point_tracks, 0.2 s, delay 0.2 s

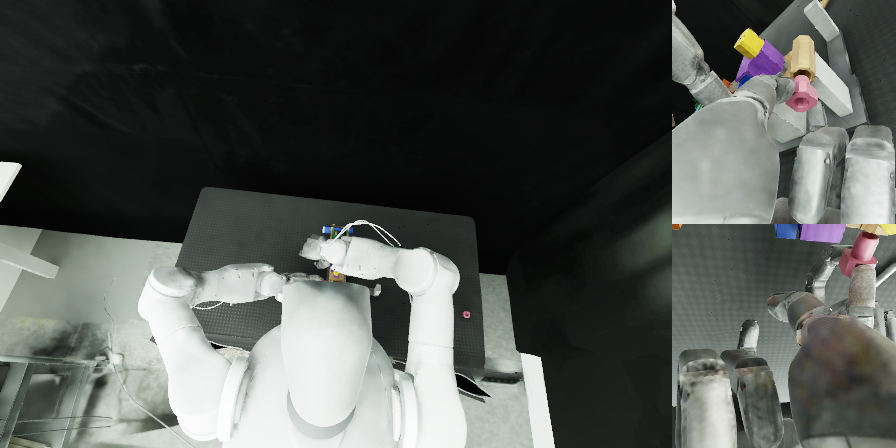R -83 132 1183, -4 39 92, 72 65 -24, 19, tips -41 -83 194, -37 -107 193, -21 -77 97, -3 -80 91, 17 -87 79. L -52 208 1172, 100 8 2, -5 46 89, 19, tips -43 86 192, -41 113 193, -20 80 100, 0 82 92, 19 85 84. Camera 1242, 2 -43 -90
0: (312.3, 250.1, 1.073)
1: (309.4, 256.8, 1.188)
2: (316.9, 264.0, 1.179)
3: (-0.041, -0.083, 0.194)
4: (-0.037, -0.107, 0.193)
5: (-0.021, -0.077, 0.097)
6: (-0.003, -0.080, 0.091)
7: (0.017, -0.087, 0.079)
10: (288.4, 279.3, 1.170)
11: (321.6, 283.5, 1.189)
12: (321.8, 280.2, 1.155)
13: (-0.043, 0.086, 0.192)
14: (-0.041, 0.113, 0.193)
15: (-0.020, 0.080, 0.100)
16: (0.000, 0.082, 0.092)
17: (0.019, 0.085, 0.084)

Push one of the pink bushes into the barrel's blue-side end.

0: (312.3, 250.1, 1.073)
1: (309.2, 256.7, 1.188)
2: (317.1, 264.2, 1.178)
3: (-0.040, -0.083, 0.194)
10: (291.1, 279.5, 1.170)
11: (324.4, 283.0, 1.181)
12: (324.5, 281.3, 1.163)
